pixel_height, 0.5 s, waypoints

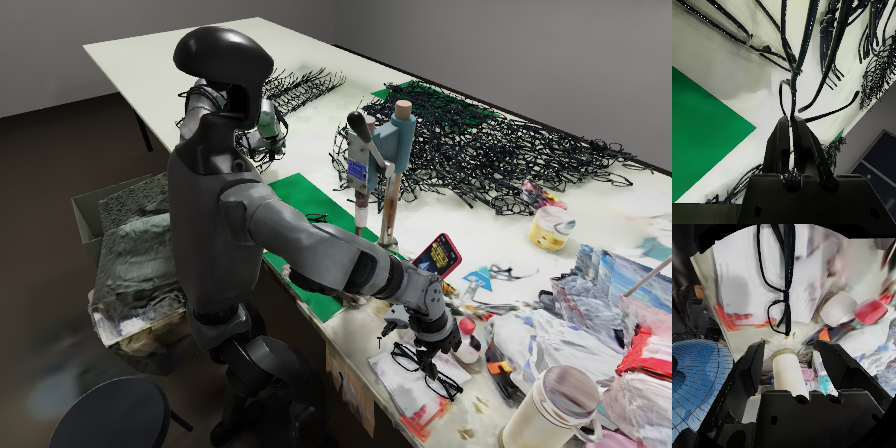R 180 586 332, 34 93 -11, 69 -17 70, 59. L -180 597 1045, 2 80 60, -14 -59 80, 4. Camera 665, 0 65 76, 100 0 0

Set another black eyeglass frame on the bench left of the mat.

R445362078500500500501 L279152067501500501496
